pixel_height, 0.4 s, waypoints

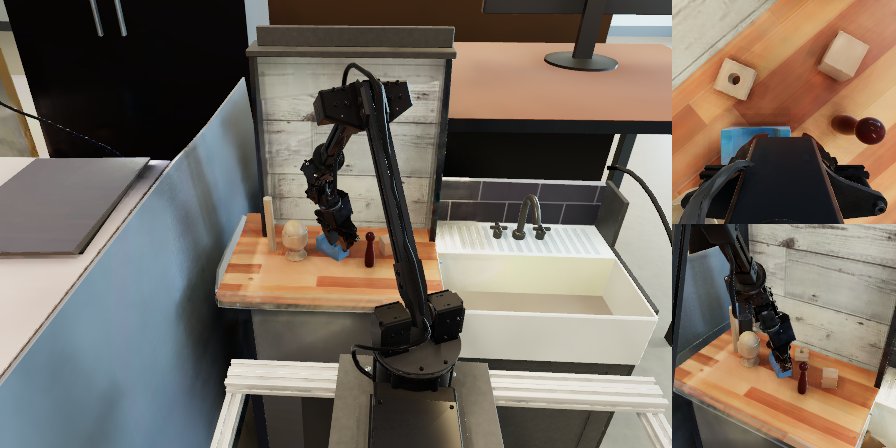R 7 529 787, 21 96 21, 72 0 -69, 27. Camera 569, 0 53 85, 100 0 0

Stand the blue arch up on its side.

R340229067502479500501
